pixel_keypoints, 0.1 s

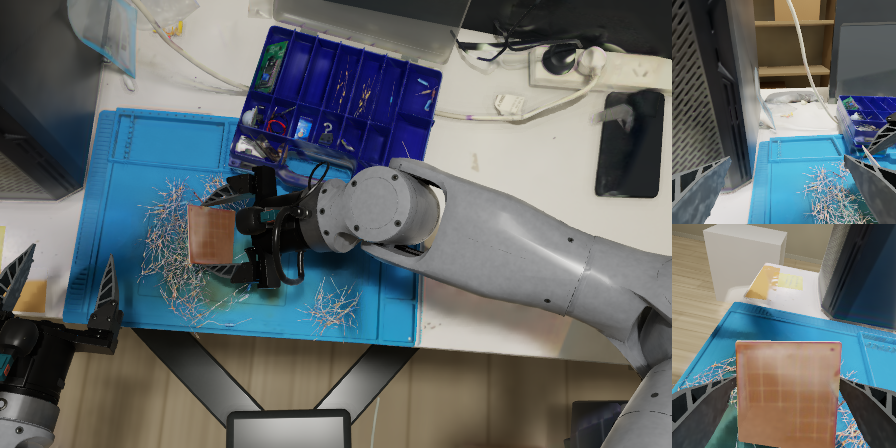R -155 14 802, -87 11 48, -5 -99 12, 71. L -286 40 710, 10 -86 50, 99 13 3, 83. Camera 858, 6 -26 -96

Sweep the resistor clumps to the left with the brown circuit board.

R483522496400565501399504495 L203714500
